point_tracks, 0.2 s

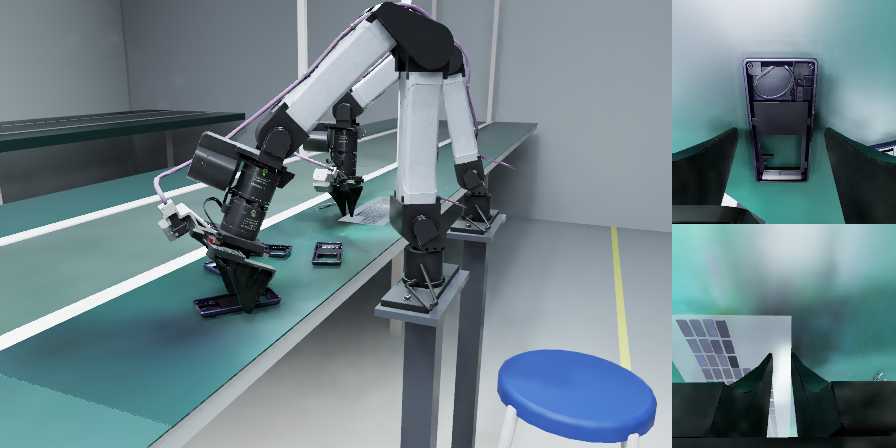R 27 -29 1408, -5 99 11, -92 -9 38, 17. L -150 108 876, -37 93 7, -44 -24 87, 81. Camera 348, 0 -97 -26
0: (350.0, 162.9, 1.396)
1: (354.2, 212.7, 1.402)
2: (340.3, 211.5, 1.415)
10: (266.1, 222.0, 0.868)
11: (228.4, 284.0, 0.920)
12: (247.3, 306.8, 0.832)

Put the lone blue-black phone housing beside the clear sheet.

0: (350.0, 163.0, 1.396)
1: (354.0, 212.7, 1.402)
2: (340.5, 211.5, 1.415)
10: (267.0, 222.7, 0.869)
11: (230.0, 284.7, 0.921)
12: (248.3, 307.5, 0.833)
